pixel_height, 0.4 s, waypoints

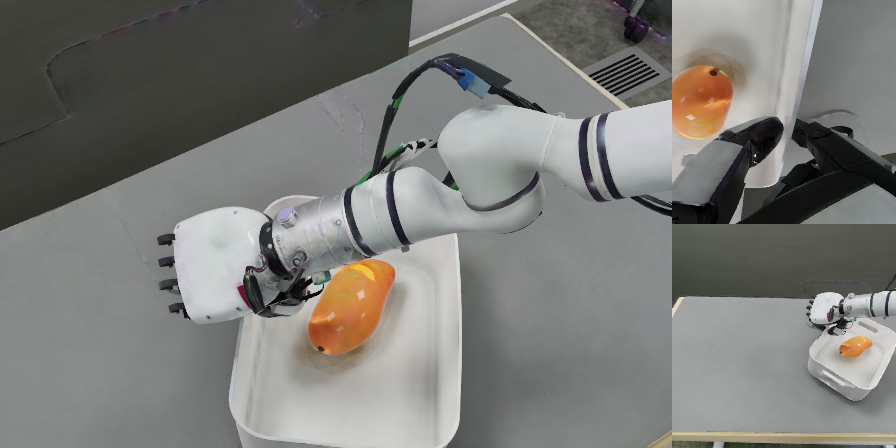R -82 685 457, -1 90 43, -100 1 -3, 2, tips 31 58 149, 33 86 153, 11 69 89, -8 71 85, -27 74 81. Camera 764, 0 77 63, 100 0 0

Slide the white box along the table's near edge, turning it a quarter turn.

R223364080499470500498t500500500i500500500
